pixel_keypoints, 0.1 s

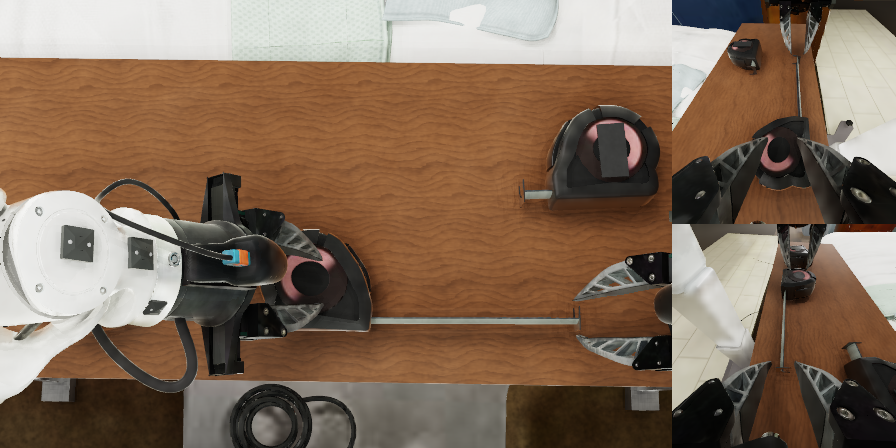R 214 79 818, -70 15 70, -3 -98 18, 36. L -25 47 807, 67 12 73, 2 98 -18, 36. Camera 860, -1 -19 -98

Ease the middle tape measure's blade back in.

R875628523752701520747594521 L357568513471642511469533512
